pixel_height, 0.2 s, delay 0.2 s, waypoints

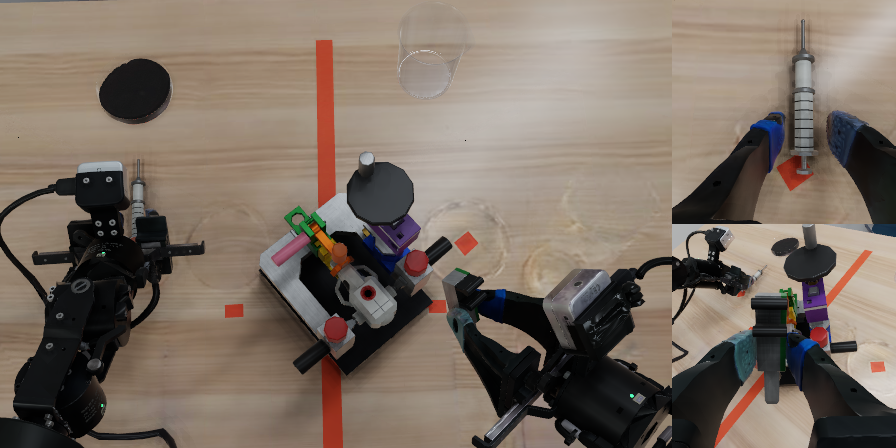R 99 588 119, -69 38 62, 72 27 64, 18. L -217 793 259, -4 73 68, 100 0 7, 26. Camera 816, 0 95 30, 100 0 0

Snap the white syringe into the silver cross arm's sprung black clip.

R465307228499500500482 L137217016501499500474
